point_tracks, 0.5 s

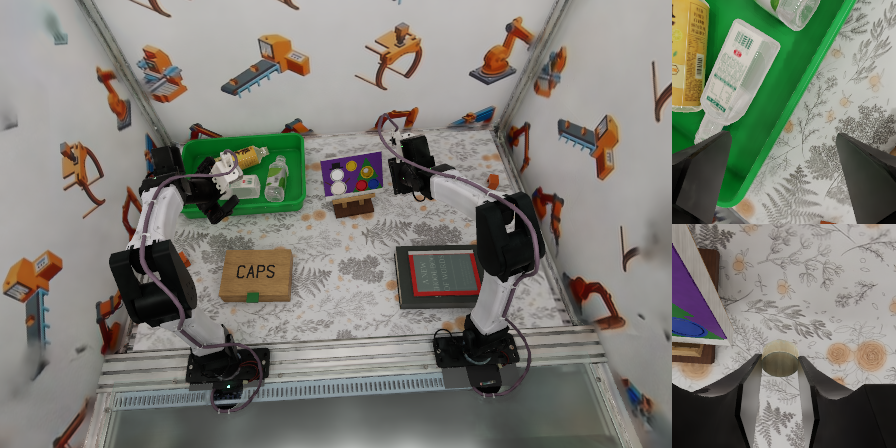R 189 -118 1075, -15 -21 97, 96 -25 9, 29. L -308 -72 993, 45 -12 89, 54 82 -16, 87. Camera 950, -2 -52 -85
0: (414.8, 188.7, 0.959)
1: (392.4, 185.8, 1.072)
2: (408.2, 181.8, 1.077)
10: (186.7, 200.3, 0.887)
11: (232.4, 213.6, 0.985)
12: (212.8, 181.5, 1.002)

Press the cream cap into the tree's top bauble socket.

0: (386.7, 201.7, 0.929)
1: (366.6, 173.6, 1.008)
2: (381.9, 171.1, 1.012)
10: (186.7, 200.4, 0.887)
11: (232.4, 213.7, 0.985)
12: (212.7, 181.4, 1.002)
